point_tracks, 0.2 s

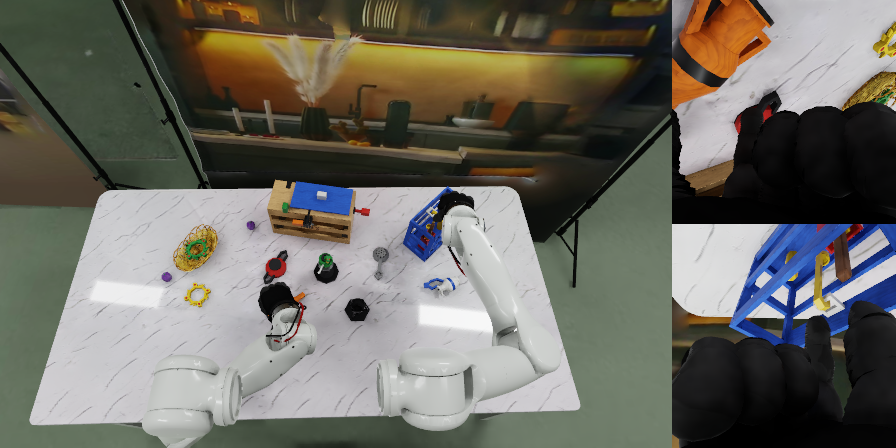R 319 -24 1273, -49 23 84, -63 57 -53, 22, tips 1 -130 191, 5 -172 192, 10 -130 121, 20 -128 110, 29 -125 98. L -174 247 1272, -1 49 87, -61 -69 39, 59, tips -60 120 183, -55 200 185, -16 137 116, -2 136 108, 9 134 100. Camera 1298, 0 -50 -87
0: (468.7, 205.6, 1.172)
1: (442.6, 212.4, 1.284)
2: (435.9, 220.0, 1.262)
3: (0.001, -0.130, 0.191)
4: (0.005, -0.172, 0.192)
5: (0.010, -0.130, 0.121)
6: (0.020, -0.128, 0.110)
7: (0.029, -0.125, 0.098)
10: (275.1, 290.4, 1.167)
11: (272.7, 294.3, 1.287)
12: (287.0, 314.0, 1.256)
13: (-0.060, 0.120, 0.183)
14: (-0.055, 0.200, 0.185)
15: (-0.016, 0.137, 0.116)
16: (-0.002, 0.136, 0.108)
17: (0.009, 0.134, 0.100)

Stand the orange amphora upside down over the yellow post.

0: (468.7, 205.6, 1.172)
1: (442.8, 212.1, 1.285)
2: (435.6, 220.2, 1.261)
4: (0.005, -0.171, 0.192)
10: (274.7, 290.7, 1.167)
11: (272.1, 294.2, 1.288)
12: (287.1, 314.7, 1.256)
